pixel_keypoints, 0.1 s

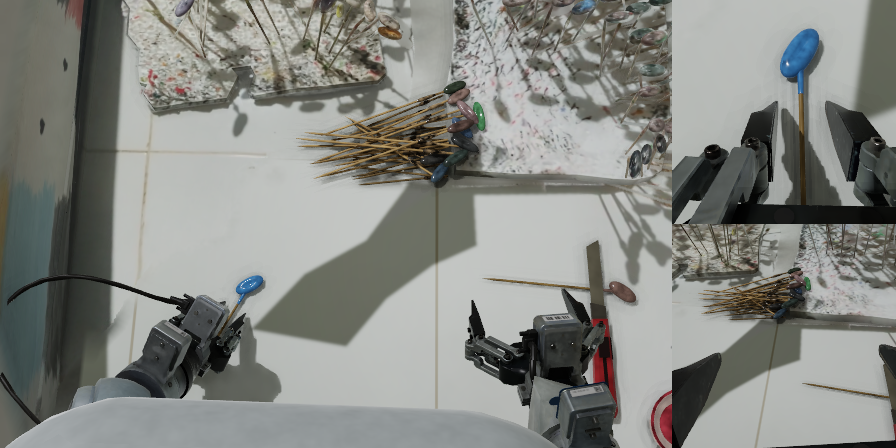R 202 80 973, -10 -62 78, 99 -12 3, 101. L -144 122 1203, 32 -32 89, 86 49 -14, 31. Camera 1205, 0 -28 -96

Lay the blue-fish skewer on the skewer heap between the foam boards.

L356689502406640503387623501
